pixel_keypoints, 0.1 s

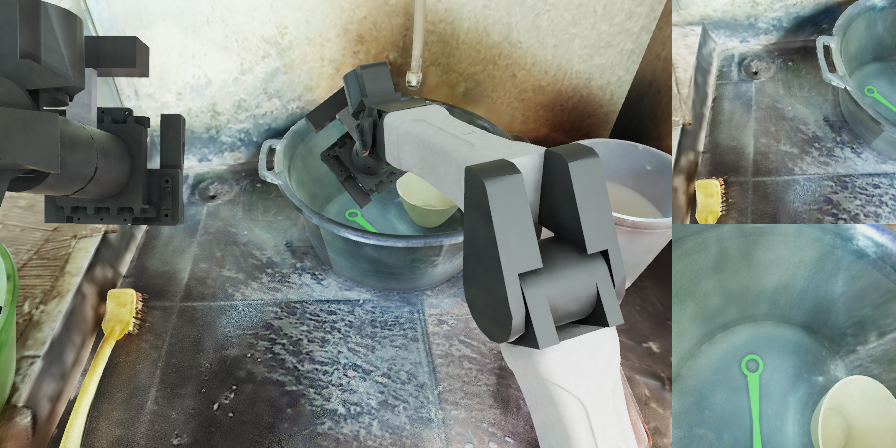R 72 -59 773, -7 5 100, 78 -62 9, 61. L -200 -7 493, 2 -1 100, 100 2 -2, 74. Camera 629, -2 -73 -68

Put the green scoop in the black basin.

R567393389526446407574389408 L244490500354491500265489500
